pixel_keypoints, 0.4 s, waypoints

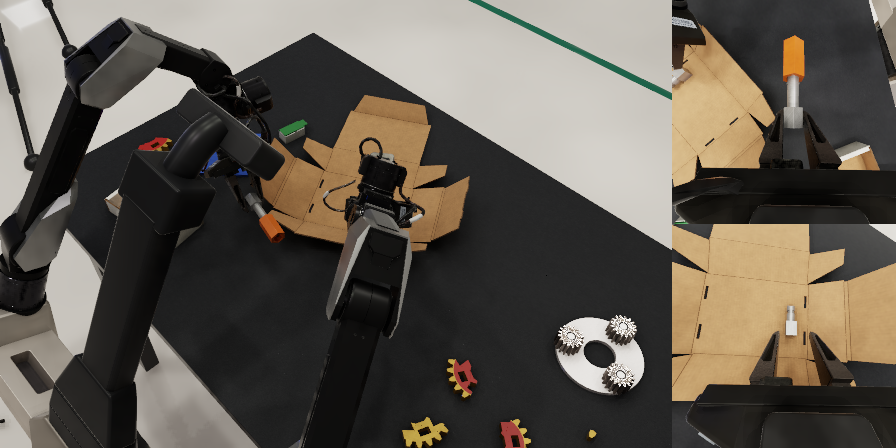R 93 -27 1220, 24 -9 97, 97 11 -23, 41. L -148 -41 1168, 34 92 18, -85 39 -35, 22. Camera 964, 0 -65 -76

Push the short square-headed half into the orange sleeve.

R539492535534481532568486530 L393371500413469503423462497
